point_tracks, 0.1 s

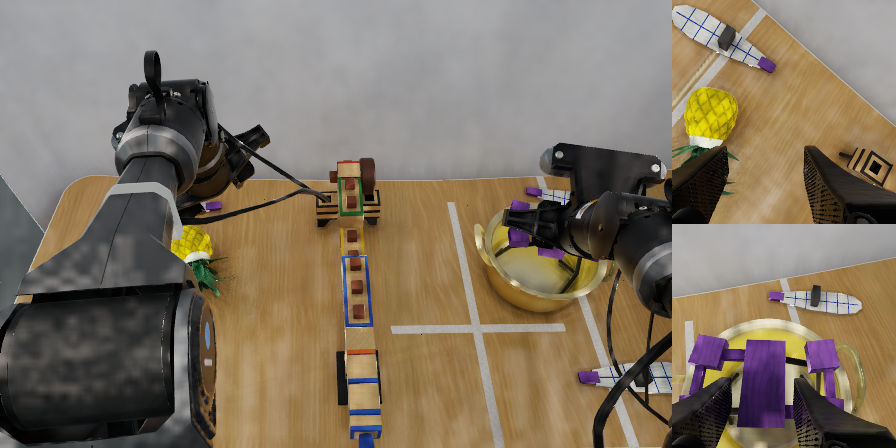R 285 3 654, 14 -3 99, 98 16 -14, 40. L -152 -41 660, -5 22 97, 79 -59 17, 49. Camera 661, 0 -60 -80
0: (596.0, 230.4, 0.536)
1: (537.9, 222.5, 0.659)
2: (587.6, 230.4, 0.650)
10: (195.3, 159.1, 0.543)
11: (238.2, 175.9, 0.666)
12: (193.1, 207.8, 0.654)

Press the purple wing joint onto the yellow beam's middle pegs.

0: (588.7, 228.4, 0.556)
1: (533.5, 220.2, 0.679)
2: (581.4, 228.5, 0.671)
10: (195.3, 159.2, 0.543)
11: (238.6, 175.8, 0.666)
12: (192.8, 208.2, 0.654)
